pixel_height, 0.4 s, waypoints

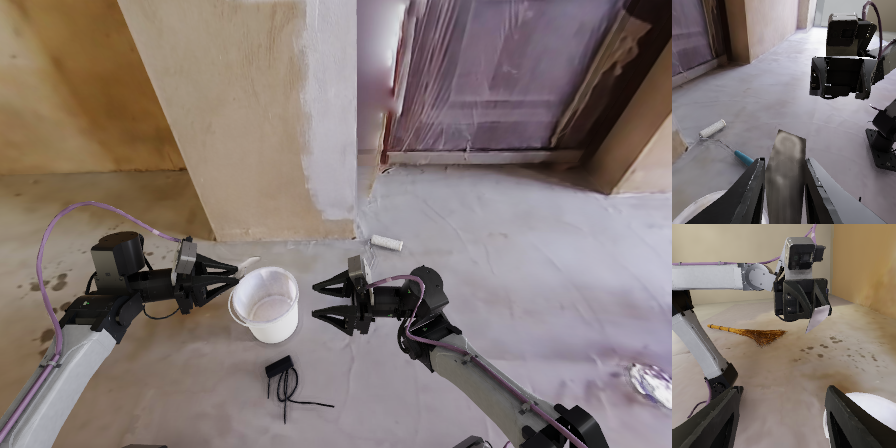R -40 522 307, -100 -9 -2, -3 8 100, 51. L -209 506 352, 96 13 23, 24 -4 -97, 23. Camera 878, -1 72 69, 100 2 0

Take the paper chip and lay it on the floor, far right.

R319300365503499502499 L267285402506518478495
